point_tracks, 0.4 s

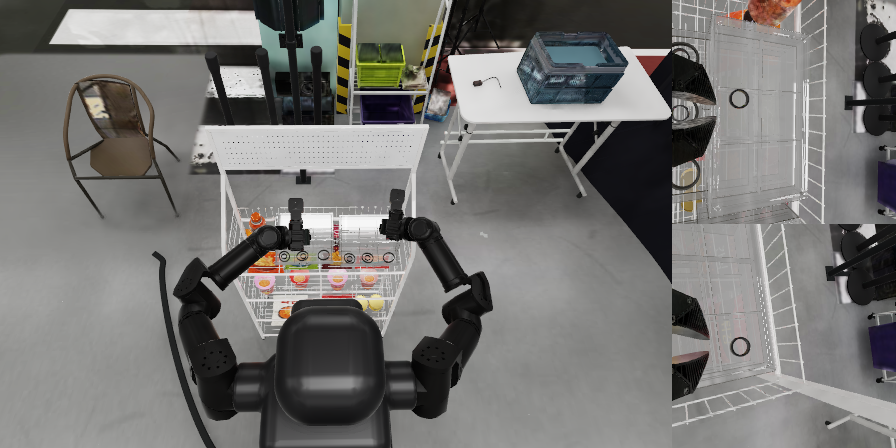R 200 18 1480, 5 4 100, 99 13 -5, 11. L -131 50 1451, -2 4 100, 100 -2 3, 10. Camera 1402, 2 -53 -85
0: (391.8, 227.8, 1.360)
1: (384.8, 228.4, 1.480)
2: (392.9, 229.4, 1.479)
10: (298.5, 237.1, 1.331)
11: (305.0, 237.4, 1.452)
12: (296.8, 237.6, 1.451)

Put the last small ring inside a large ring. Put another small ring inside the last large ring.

0: (391.7, 221.5, 1.373)
1: (385.4, 222.8, 1.494)
2: (393.2, 224.1, 1.491)
10: (295.1, 233.2, 1.341)
11: (301.4, 233.9, 1.462)
12: (293.3, 234.1, 1.461)
